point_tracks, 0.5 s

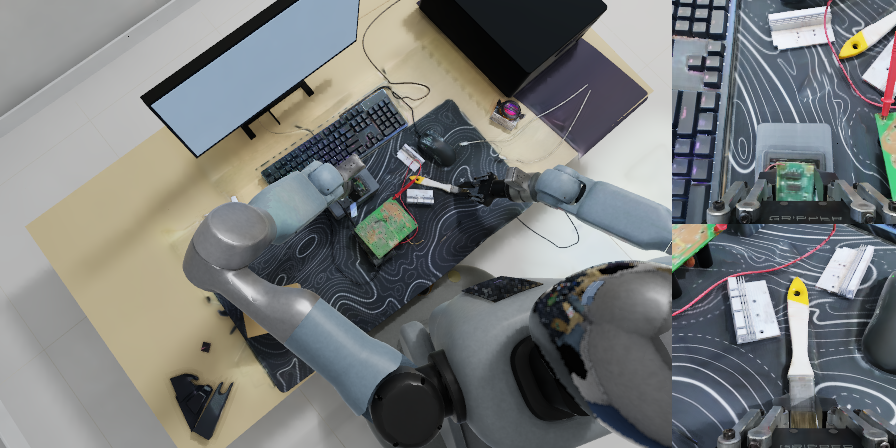R 354 -97 1305, -58 -3 82, 29 -94 17, 21. L 64 -106 1260, 33 -7 94, 59 79 -15, 32. Camera 1277, 0 -18 -98
0: (494.1, 189.2, 1.207)
1: (456.6, 197.1, 1.301)
2: (460.1, 183.9, 1.308)
10: (345.8, 185.4, 1.147)
11: (364.6, 193.2, 1.256)
12: (353.5, 178.7, 1.264)

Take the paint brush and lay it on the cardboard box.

0: (505.7, 189.0, 1.139)
1: (466.1, 197.8, 1.233)
2: (466.7, 190.7, 1.237)
10: (345.0, 185.5, 1.135)
11: (365.7, 195.4, 1.243)
12: (351.1, 176.7, 1.253)
